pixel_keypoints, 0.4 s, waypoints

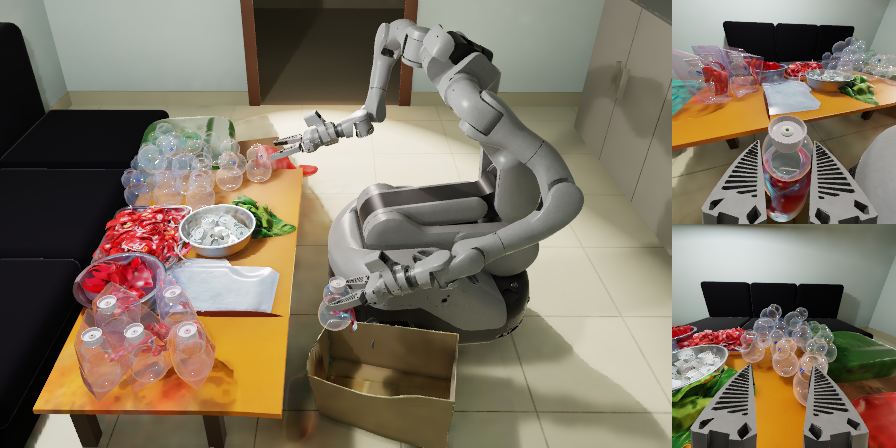R -223 -273 2178, -94 26 22, 3 -56 83, 99. L -2 205 1668, -83 27 49, 29 -54 79, 85. Camera 1470, 0 -83 -56

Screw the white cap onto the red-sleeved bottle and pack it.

R474376528442399530449376533 L545600508511604498506626517
